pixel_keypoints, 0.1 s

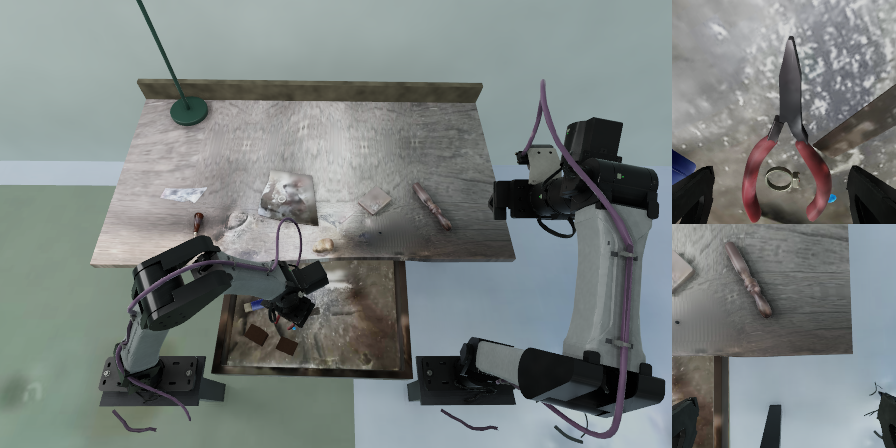R 347 -39 684, 0 3 100, 100 0 0, 90. L -124 230 953, -5 45 89, 88 45 -18, 69. Camera 877, 2 -47 -88

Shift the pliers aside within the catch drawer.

R718460500 L452615507469645505439618506
